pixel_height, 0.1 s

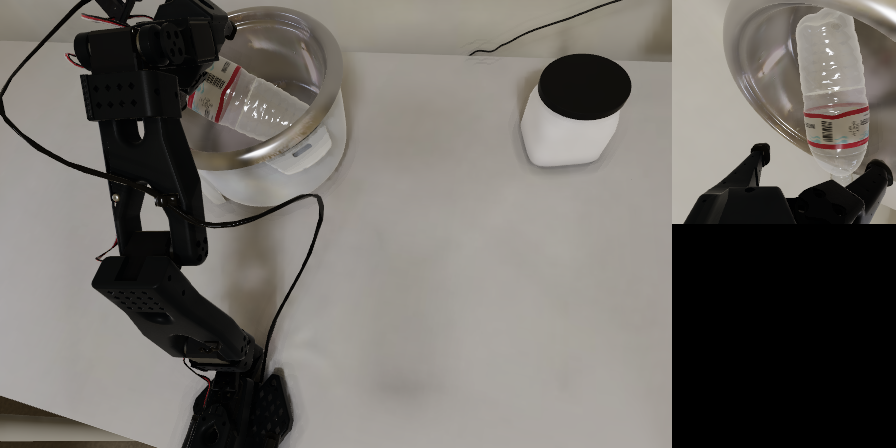R -161 254 344, 5 61 79, -70 58 -41, 78. Camera 473, -15 87 46, 99 17 0

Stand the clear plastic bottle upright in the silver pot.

R226048211497497495503
